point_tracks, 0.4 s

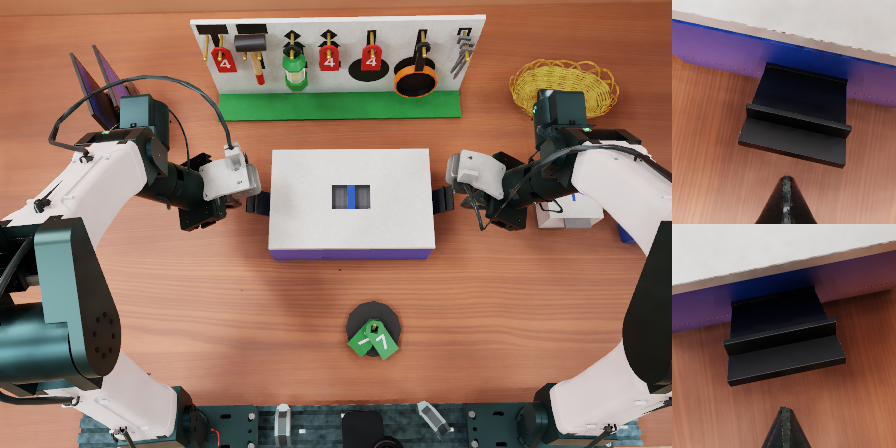R 211 -31 784, -47 19 86, 20 -93 32, 0. L -163 -32 789, 49 18 85, 21 92 -32, 0. Camera 795, -1 -32 -95
0: (530.8, 184.5, 0.681)
1: (468.5, 210.1, 0.781)
2: (470.0, 198.5, 0.787)
10: (175.5, 185.7, 0.687)
11: (234.3, 209.8, 0.786)
12: (232.5, 198.4, 0.792)

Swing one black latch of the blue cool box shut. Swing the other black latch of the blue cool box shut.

0: (530.9, 184.6, 0.681)
1: (468.6, 210.1, 0.781)
2: (470.0, 198.6, 0.787)
10: (177.0, 187.3, 0.688)
11: (236.0, 211.7, 0.786)
12: (234.3, 199.9, 0.793)
